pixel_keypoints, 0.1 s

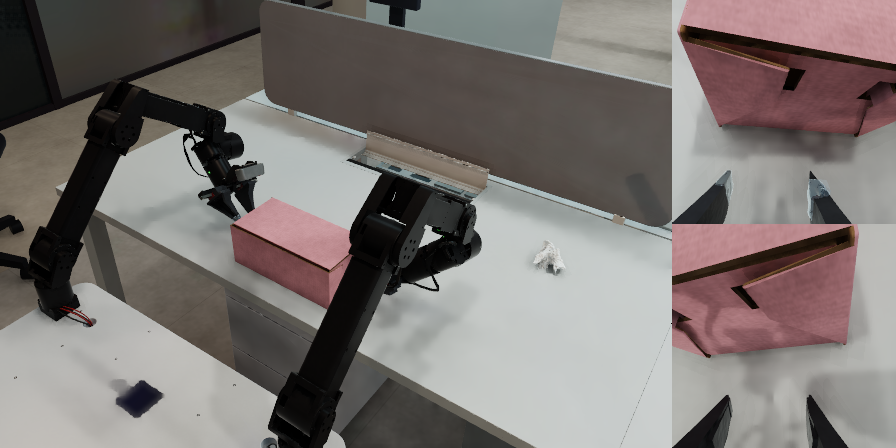R 76 116 1209, -71 35 61, 58 -20 79, 43. L -207 -18 1391, 51 86 -8, -59 27 -76, 44. Camera 833, 0 -82 -57

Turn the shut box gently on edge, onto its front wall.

R589553500533589502551572505 L384421500399495498420482502
